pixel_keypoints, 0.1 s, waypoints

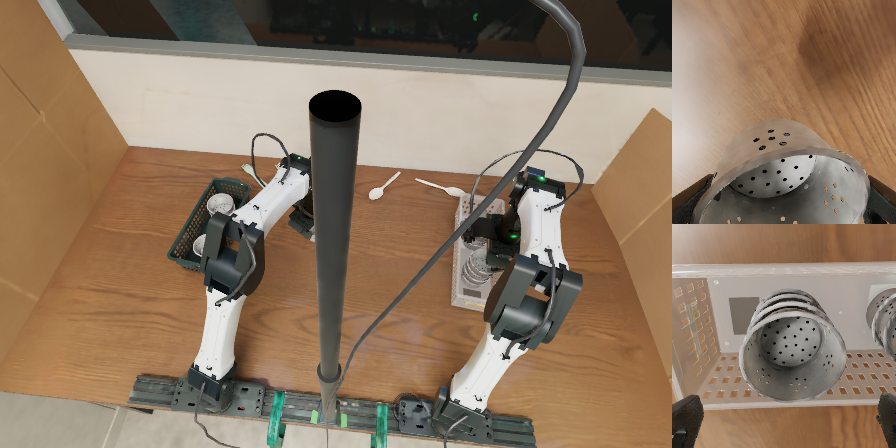R 382 71 891, -1 54 84, 22 -82 53, 92. L -50 7 975, 10 49 86, 66 -68 31, 73. Camera 930, 2 -56 -83

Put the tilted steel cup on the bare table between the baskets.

R675504500655573500655515500 L501494480519510479497543488
